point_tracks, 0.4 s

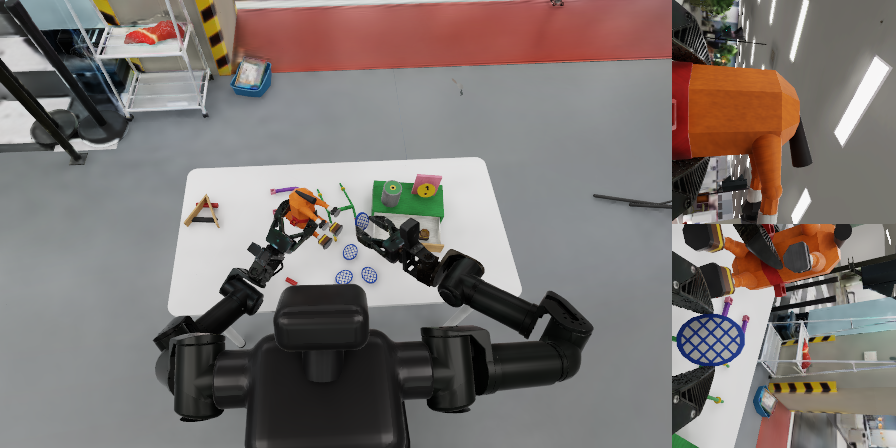R 83 -3 1197, -64 -49 60, 76 -51 39, 49. L -86 -64 1186, 56 -83 -1, 79 54 -29, 72. Camera 1280, 0 -47 -88
0: (391.6, 243.4, 1.125)
1: (354.9, 229.0, 1.183)
2: (371.6, 217.4, 1.211)
10: (285.4, 235.8, 1.187)
11: (319.4, 211.0, 1.173)
12: (295.9, 195.2, 1.199)

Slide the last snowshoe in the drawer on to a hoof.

0: (384.5, 249.8, 1.125)
1: (350.4, 227.6, 1.160)
2: (356.2, 222.2, 1.170)
10: (285.4, 235.8, 1.187)
11: (314.0, 207.4, 1.179)
12: (301.1, 198.6, 1.193)
